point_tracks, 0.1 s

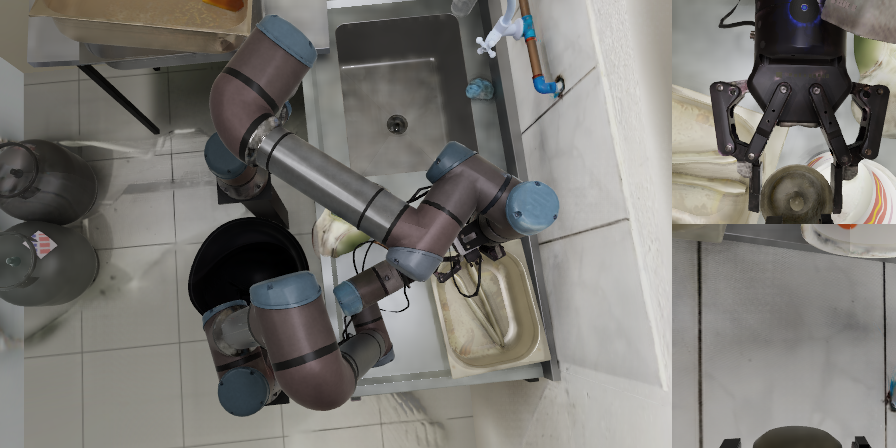R 291 32 1078, 88 -46 7, -47 -87 13, 60. L 288 21 984, 0 15 99, -47 -87 13, 20. Camera 1343, 0 -15 -99
0: (416.1, 261.8, 1.069)
1: (469.7, 252.8, 1.072)
2: (452.5, 222.7, 1.083)
10: (490.1, 225.5, 0.865)
11: (466.6, 225.5, 0.986)
12: (476.2, 242.1, 0.981)

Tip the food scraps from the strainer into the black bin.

0: (416.4, 262.0, 1.070)
1: (465.7, 245.6, 1.076)
2: (457.0, 230.4, 1.081)
10: (490.0, 225.6, 0.865)
11: (466.5, 225.5, 0.987)
12: (476.3, 242.3, 0.981)
